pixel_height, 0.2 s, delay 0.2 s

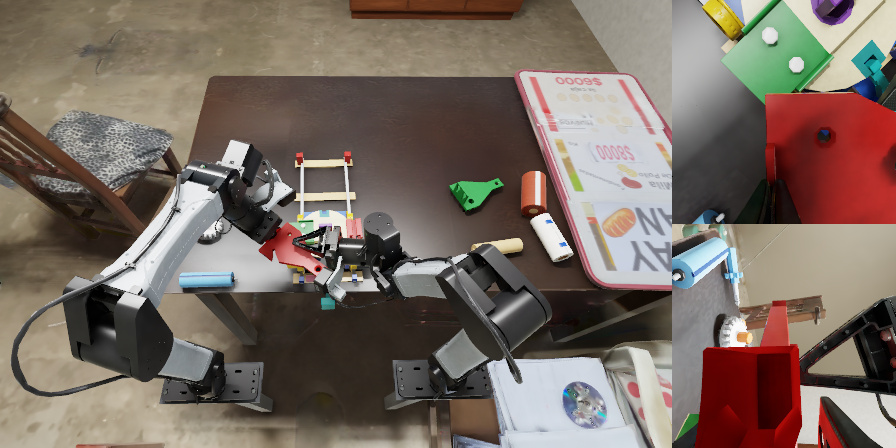R -65 686 347, -98 14 14, -13 -99 6, 42. L -131 672 376, 29 95 14, 76 -13 -64, 4. Camera 843, 1 86 51, 100 -2 0

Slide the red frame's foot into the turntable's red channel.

R301245160500502501499 L271232172500500500496
